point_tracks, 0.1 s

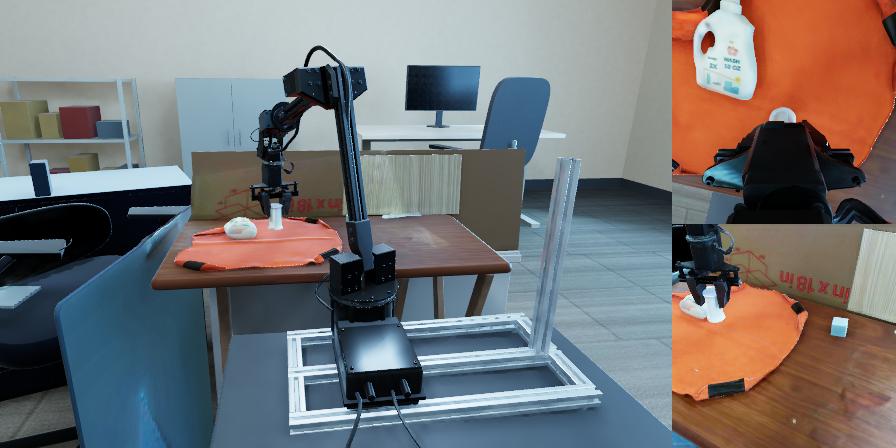R -122 -27 913, 0 96 30, 90 -13 42, 28. Camera 316, 1 -95 -30
0: (273.1, 150.8, 0.877)
1: (264.0, 212.0, 0.903)
2: (286.9, 209.1, 0.923)

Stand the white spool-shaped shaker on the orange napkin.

0: (270.0, 157.2, 0.880)
1: (267.7, 217.0, 0.912)
2: (277.2, 215.8, 0.920)
